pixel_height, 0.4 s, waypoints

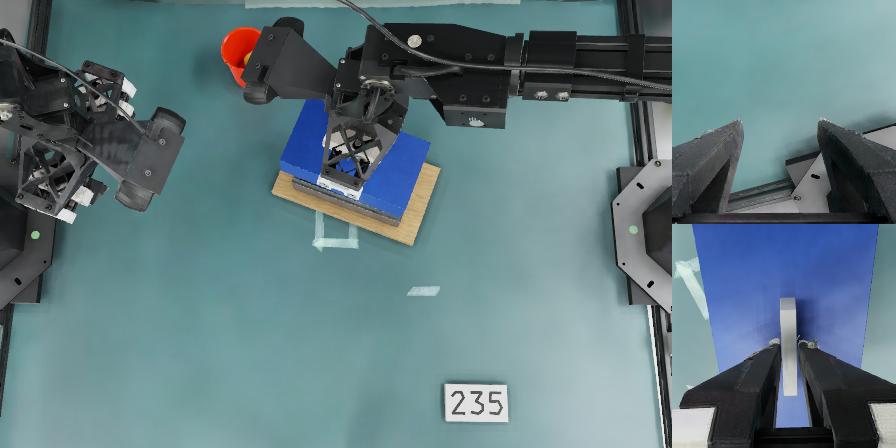R 22 633 225, -7 100 1, 37 1 93, 8. L -254 617 198, 1 100 0, -36 0 -93, 39. Camera 769, -1 98 21, 100 1 0

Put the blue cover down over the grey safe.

R361150134500500500493 L108166153500500501501
